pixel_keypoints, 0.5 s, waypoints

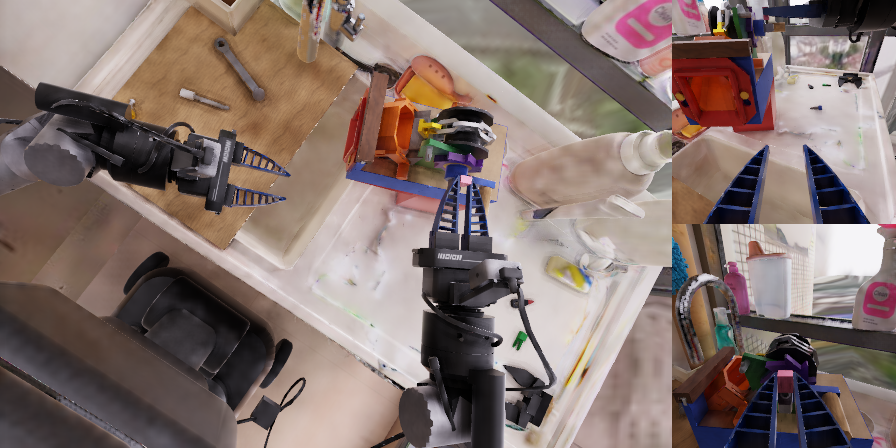R 168 -49 503, 8 -99 10, 98 10 15, 15. L -89 -59 582, 93 20 30, -17 98 -11, 33. Camera 743, 15 -8 -98

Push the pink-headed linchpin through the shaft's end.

R619580511616447515630449511 L363415500440466501446421500
